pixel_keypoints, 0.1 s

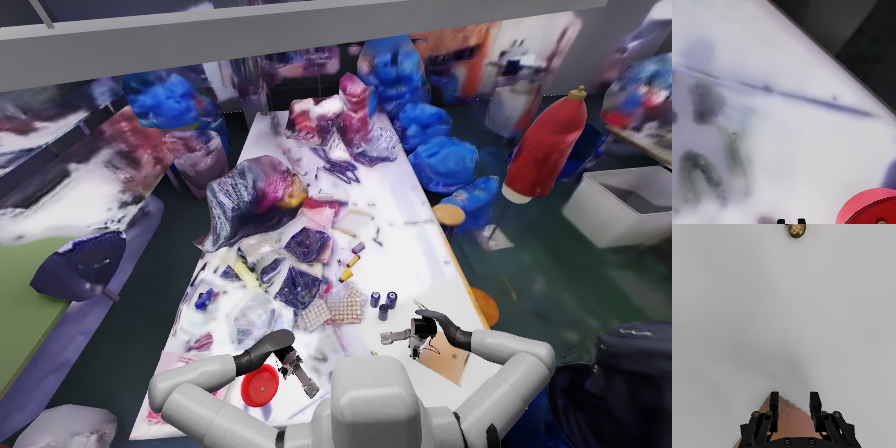R 327 548 1109, 3 69 72, 3 -72 69, 29. L -171 593 1037, 3 70 71, -70 52 -49, 12. Camera 1247, -3 -70 -72

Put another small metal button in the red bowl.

R575674500572700495569678504 L444706496448723499451717493
